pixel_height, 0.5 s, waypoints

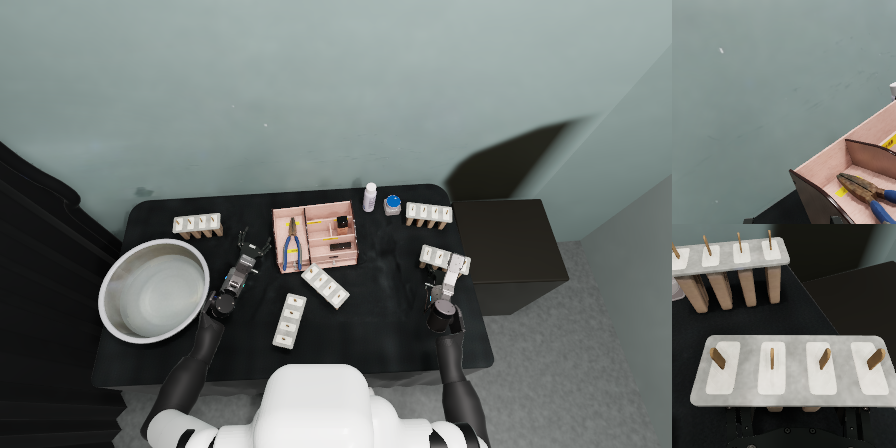R 360 1163 453, 27 55 79, 95 0 -32, 72. L -261 1081 535, 29 8 95, 88 38 -30, 72. Camera 1227, 0 88 47, 100 0 0

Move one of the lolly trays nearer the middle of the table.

R442266061500500500496
